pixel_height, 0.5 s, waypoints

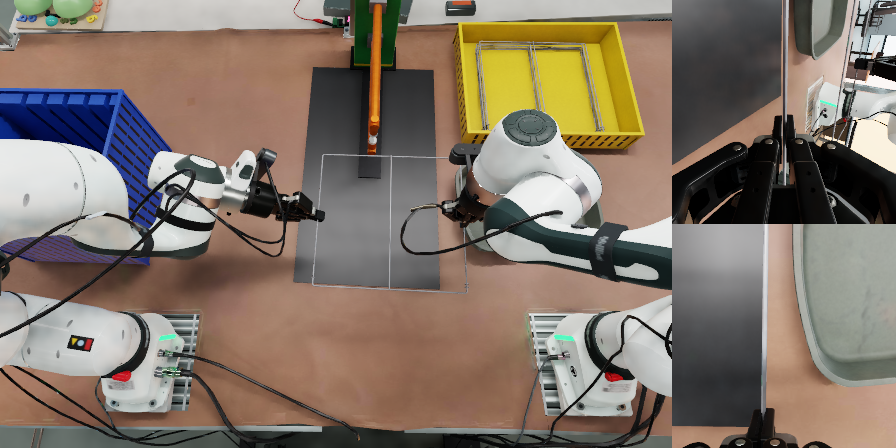R 255 841 297, 1 100 -4, 100 -1 -4, 4. L -67 852 318, 86 50 -10, 50 -87 -1, 6. Camera 1041, -3 94 33, 100 3 0

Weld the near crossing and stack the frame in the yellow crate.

R465224198501501500496 L319217195503499498494
